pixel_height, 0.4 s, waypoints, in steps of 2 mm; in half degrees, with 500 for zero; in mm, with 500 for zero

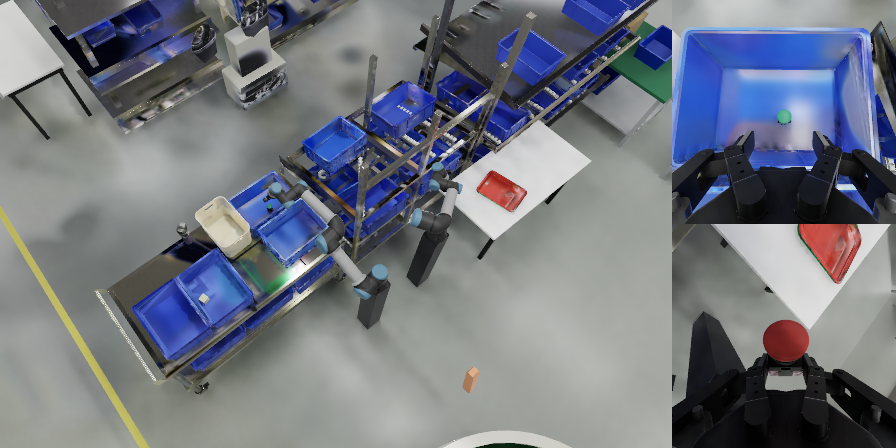R 879 3065 1824, 52 83 -22, 84 -54 -6, 38. L -436 3038 1757, -25 93 28, 76 1 64, 68. Camera 3835, 1 89 45, 100 -1 0

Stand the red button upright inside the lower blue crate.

R436188386515461522462 L271197398500500500501
